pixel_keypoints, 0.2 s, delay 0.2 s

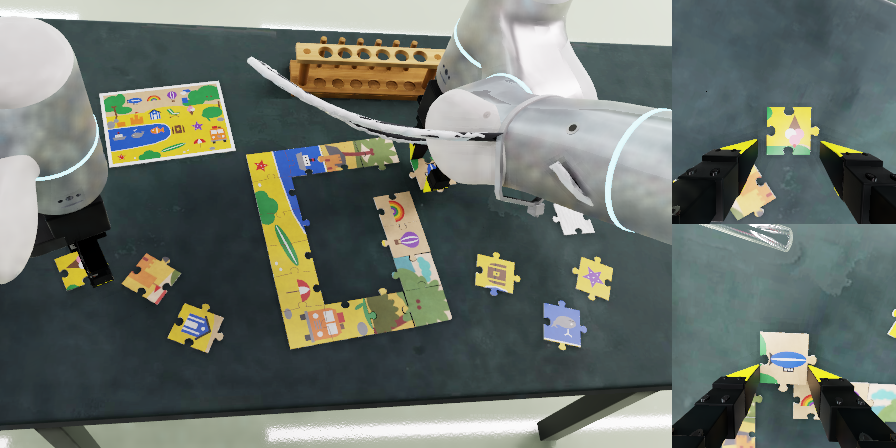R 131 -82 1013, -15 49 86, 27 85 -44, 52. L -317 40 881, -14 48 87, -47 -80 37, 64. Camera 850, 15 -48 -86

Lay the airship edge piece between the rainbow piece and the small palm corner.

R599347502571394500585448503 L242477500249505501271587499
